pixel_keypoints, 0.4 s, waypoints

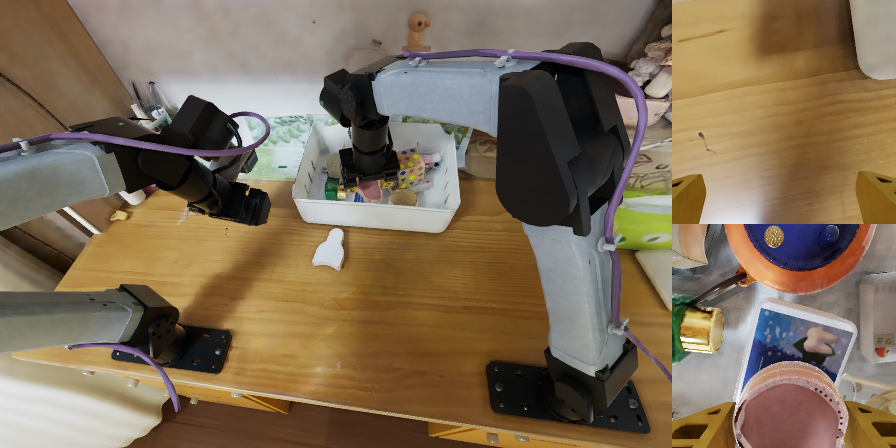R 65 -80 640, 7 44 90, 99 -16 0, 48. L -175 -27 580, 19 22 96, 96 19 -23, 72. Camera 543, -8 -59 -81

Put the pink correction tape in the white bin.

R532393521524448519536445519 L369447500430486498384472501
